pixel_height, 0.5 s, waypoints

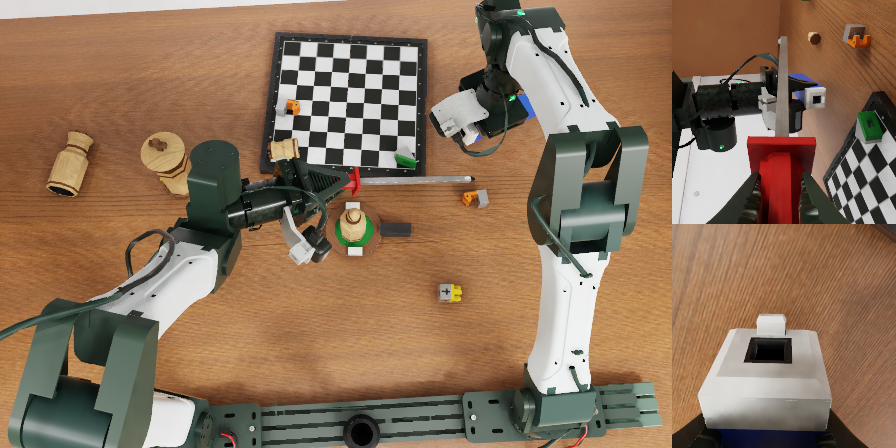R 232 834 463, 2 100 2, -42 -1 91, 34. L -5 720 311, 91 22 34, -21 97 -6, 20. Camera 895, -1 94 33, 100 1 0

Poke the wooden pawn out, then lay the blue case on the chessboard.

R478131030501495494466 L339184175500500500480
